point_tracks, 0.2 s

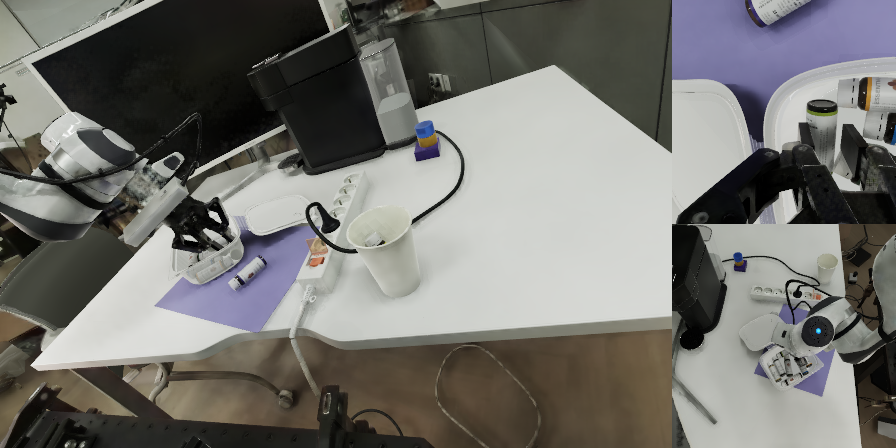R -232 45 721, 63 59 50, -72 68 12, 29. Camera 357, -38 -77 -52
0: (178.6, 210.8, 0.660)
1: (235.2, 237.3, 0.718)
2: (219.5, 252.7, 0.724)

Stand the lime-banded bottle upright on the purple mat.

0: (184.8, 215.8, 0.668)
1: (240.4, 241.7, 0.726)
2: (224.7, 256.9, 0.731)
